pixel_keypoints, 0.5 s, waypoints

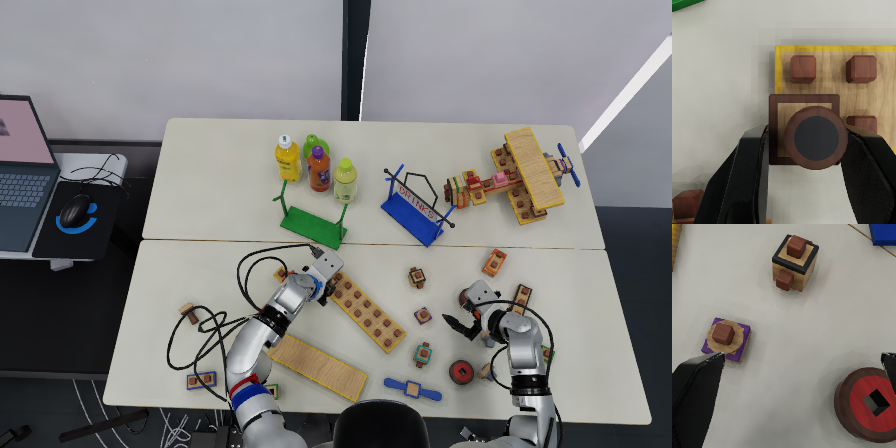R 273 178 991, -52 -19 83, 72 -62 30, 81. L -20 140 1051, 36 5 93, 71 64 -31, 31. Camera 1048, -2 -44 -90

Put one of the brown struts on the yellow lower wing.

R665649500607641500635596500 L470596502497598503486582499
